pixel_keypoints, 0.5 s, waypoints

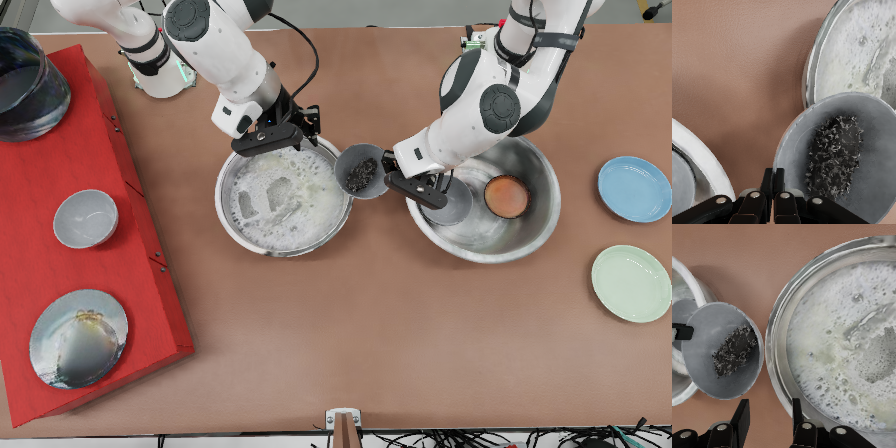R -63 -169 828, 37 30 88, -93 18 33, 37. L 130 -101 901, -31 19 93, -88 -42 -21, 5. Camera 1046, -1 -33 -95

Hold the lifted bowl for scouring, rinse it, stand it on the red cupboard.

R462356539498394535477402533 L582406500552430500559435499
